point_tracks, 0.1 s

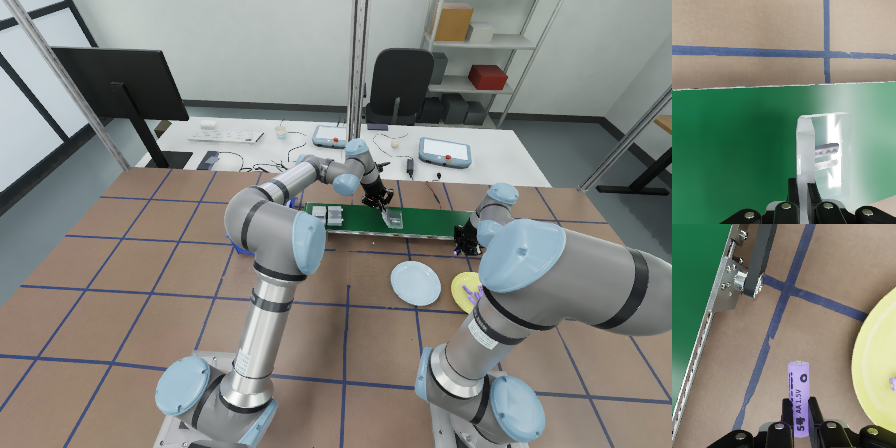R 460 101 1028, -7 61 79, 31 76 -57, 14. L 191 -62 1121, 41 63 67, 91 -21 -36, 9. Camera 936, 2 -66 -75
0: (473.8, 232.2, 0.934)
1: (456.5, 247.5, 1.037)
2: (461.6, 254.8, 1.018)
10: (373.7, 187.8, 1.041)
11: (386.5, 208.0, 1.116)
12: (379.5, 209.6, 1.126)

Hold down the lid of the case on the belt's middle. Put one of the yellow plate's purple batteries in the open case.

0: (452.1, 209.2, 0.986)
1: (436.7, 227.0, 1.086)
2: (438.6, 231.1, 1.074)
10: (373.7, 187.7, 1.041)
11: (385.4, 208.1, 1.117)
12: (380.6, 209.3, 1.125)
